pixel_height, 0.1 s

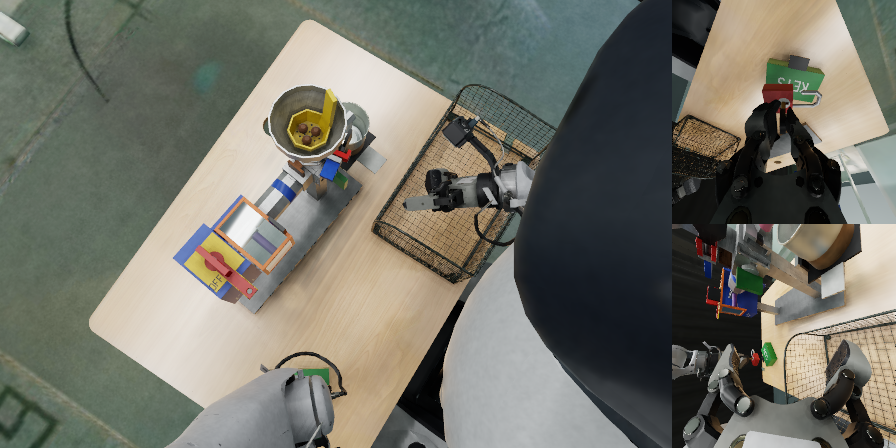R 131 907 237, -90 43 6, 40 78 47, 121. L -52 965 -98, 3 100 -3, -97 3 -23, 7. Camera 1107, 0 98 20, 100 0 0

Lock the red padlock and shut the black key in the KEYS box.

L299390144494484491493
